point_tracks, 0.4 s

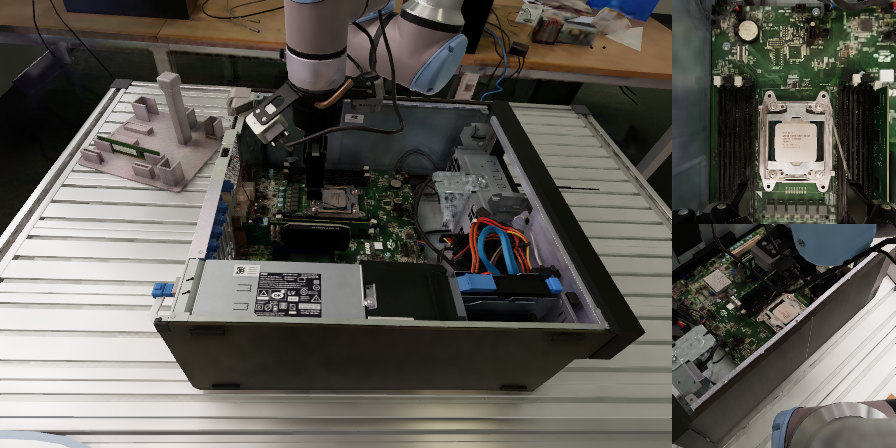R -37 -75 643, -7 67 74, 2 74 -67, 79. Camera 496, 7 -67 -74
0: (316.6, 115.7, 0.554)
1: (314.5, 159.9, 0.676)
2: (313.4, 200.0, 0.610)

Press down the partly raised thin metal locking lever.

0: (309.6, 130.1, 0.572)
1: (308.9, 169.2, 0.695)
2: (307.2, 210.1, 0.630)
